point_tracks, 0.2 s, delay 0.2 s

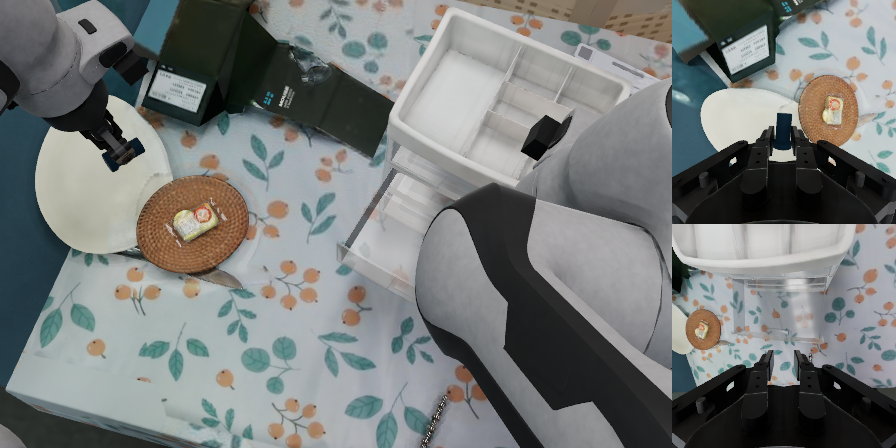R 138 45 680, -21 30 93, 87 50 3, 26. L -270 -97 867, 10 32 94, 67 67 -30, 22. Camera 862, 0 -44 -90
0: (538.9, 235.4, 0.568)
1: (458.9, 258.6, 0.679)
2: (500.4, 282.5, 0.681)
10: (71.5, 96.8, 0.754)
11: (125.6, 155.8, 0.861)
12: (106.0, 134.1, 0.873)

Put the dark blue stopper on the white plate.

0: (503.7, 315.2, 0.556)
1: (447.1, 327.2, 0.673)
2: (491.7, 349.9, 0.668)
10: (47.5, 96.1, 0.792)
11: (99.7, 148.2, 0.901)
12: (91.4, 138.0, 0.907)
